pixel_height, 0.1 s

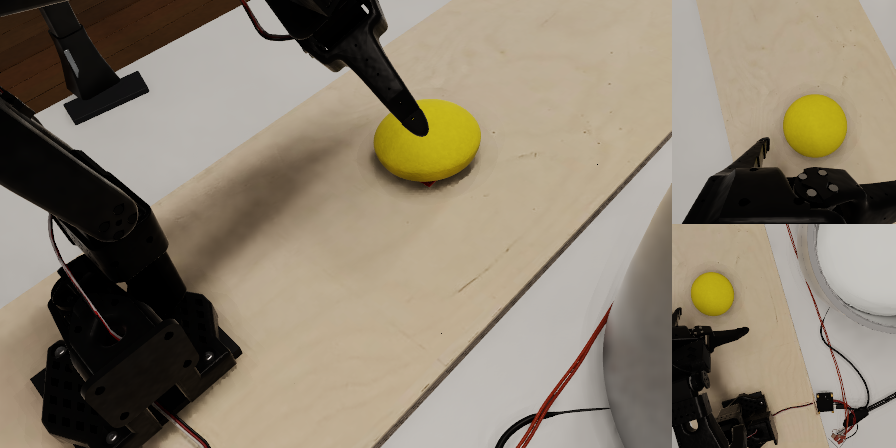R -1 231 341, 38 84 39, 43 21 -88, 103. Camera 312, -9 76 65, 99 11 0

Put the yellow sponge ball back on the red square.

R372050088501500499501
